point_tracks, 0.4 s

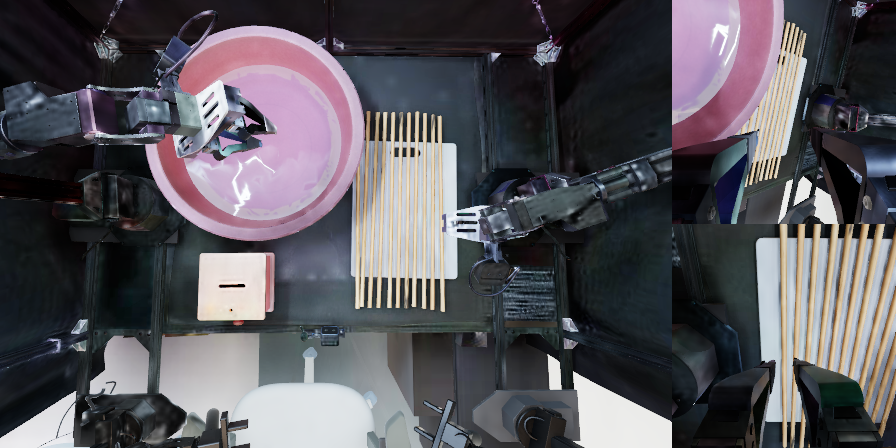R 275 5 712, -2 9 100, -100 -2 -1, 14. L -116 -140 524, 67 -11 73, 70 -25 -67, 35. Camera 862, 2 -9 -100
0: (491.2, 220.3, 0.593)
1: (472.2, 226.3, 0.712)
2: (456.3, 225.9, 0.712)
10: (186.6, 127.8, 0.436)
11: (272.5, 127.9, 0.506)
12: (253.3, 142.9, 0.543)

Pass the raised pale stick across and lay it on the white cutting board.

0: (491.2, 220.2, 0.591)
1: (471.7, 226.3, 0.710)
2: (456.2, 226.0, 0.710)
10: (186.6, 127.9, 0.436)
11: (272.7, 127.8, 0.505)
12: (253.2, 143.1, 0.543)
